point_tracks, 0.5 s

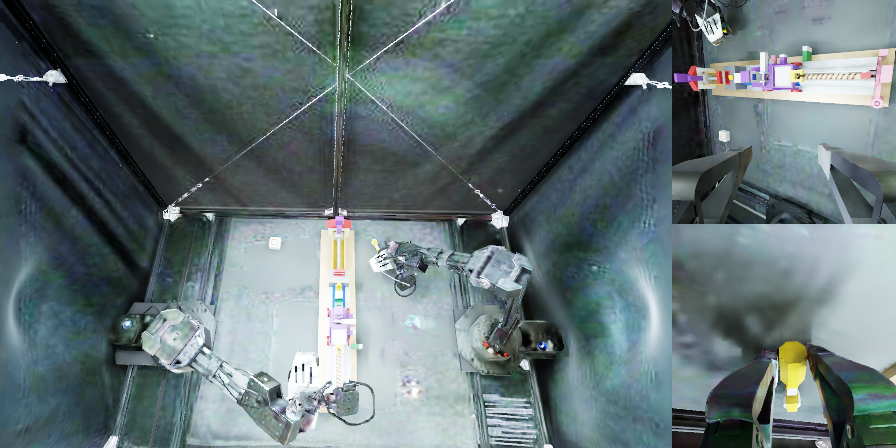R 163 118 1288, -15 20 97, -90 37 -21, 19. L -59 332 859, 13 -6 99, -1 100 6, 56. Camera 1216, 2 -45 -89
0: (393.9, 254.1, 1.172)
1: (388.6, 256.3, 1.292)
2: (378.5, 260.7, 1.283)
10: (298.1, 395.7, 0.740)
11: (309.9, 385.3, 0.861)
12: (310.2, 352.7, 0.856)

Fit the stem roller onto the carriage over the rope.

0: (395.6, 250.5, 1.145)
1: (387.4, 254.2, 1.263)
2: (382.2, 256.5, 1.259)
10: (298.0, 395.8, 0.740)
11: (309.9, 385.4, 0.861)
12: (310.1, 352.6, 0.857)
